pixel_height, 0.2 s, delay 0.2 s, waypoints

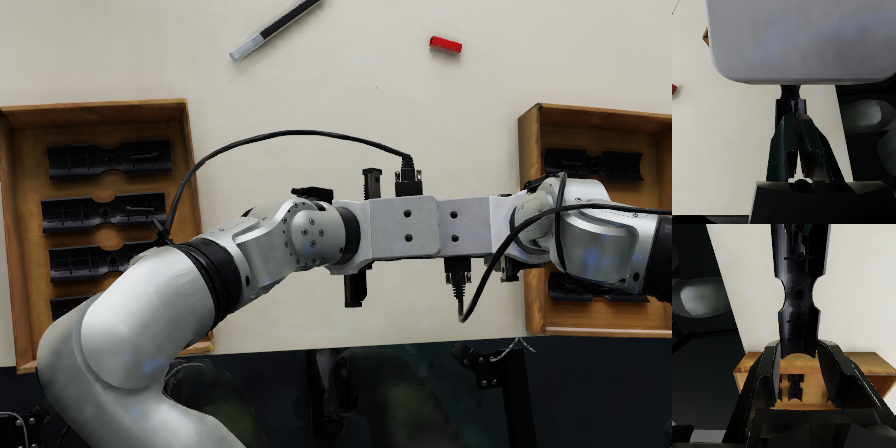R 317 754 92, 1 100 0, -4 1 100, 32. L 233 744 87, 80 59 3, 4 -1 -100, 2. Camera 847, 21 97 13, 98 -21 0

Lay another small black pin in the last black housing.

R490241092500500501489 L403241108501500500508
